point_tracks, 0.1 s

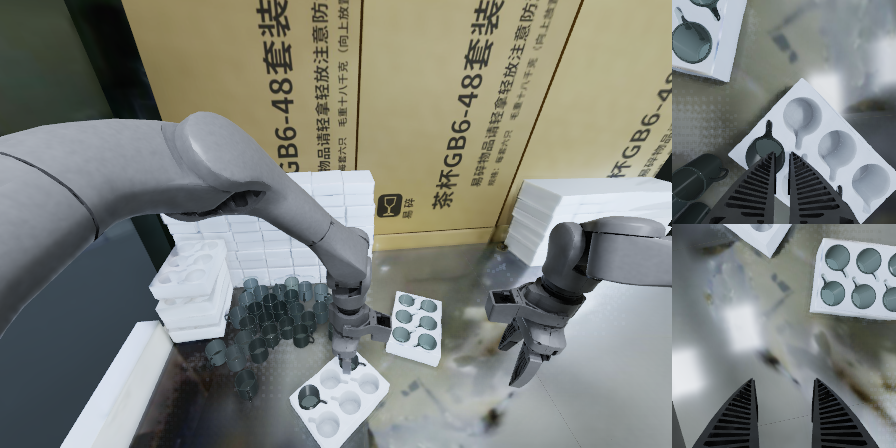R 389 312 606, 1 83 55, 22 -54 81, 74. L 30 374 712, 0 84 55, -11 55 -83, 17. Base. Camera 778, 0 -84 -55
0: (531.1, 330.7, 0.539)
1: (516.8, 385.3, 0.568)
2: (504.0, 344.6, 0.644)
10: (348.4, 338.7, 0.646)
11: (346.7, 373.3, 0.696)
12: (347.8, 359.4, 0.727)
base: (0.000, 0.000, 0.000)

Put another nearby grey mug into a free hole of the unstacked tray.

0: (531.1, 330.7, 0.540)
1: (516.8, 385.3, 0.568)
2: (504.1, 344.7, 0.644)
10: (348.4, 338.1, 0.645)
11: (346.7, 373.1, 0.695)
12: (347.9, 358.7, 0.727)
